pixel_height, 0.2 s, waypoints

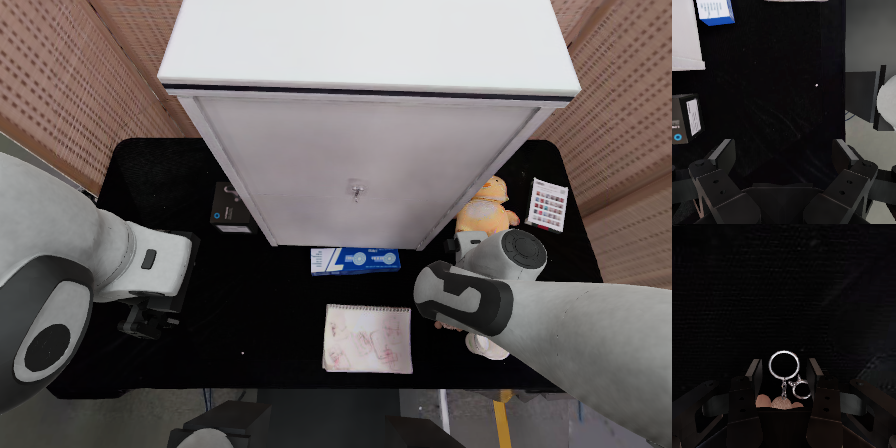R 294 774 137, 0 100 -1, 100 0 6, 40. L -248 495 80, 1 100 -4, -8 -4 -100, 85. Camera 797, 1 93 37, 100 -1 0

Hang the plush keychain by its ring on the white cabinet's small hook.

R449287019500500500501
